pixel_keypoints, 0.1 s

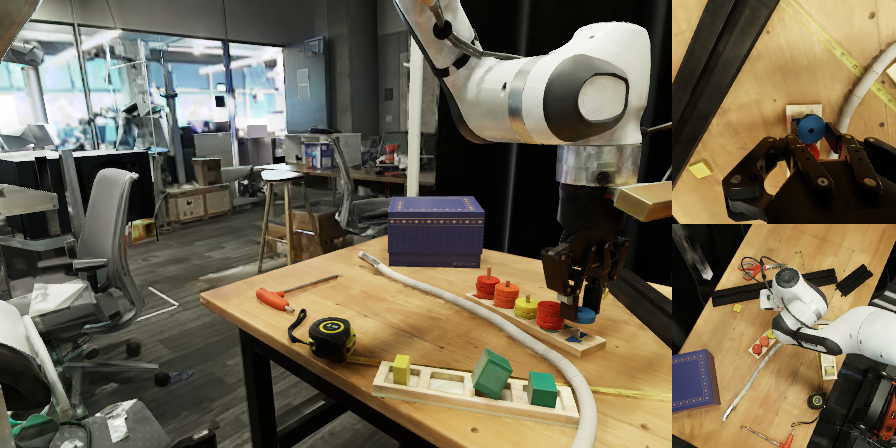R 324 112 581, 3 97 24, -91 13 -40, 36. Camera 316, -4 -97 -24

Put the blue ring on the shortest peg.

R751508508745635496736640521
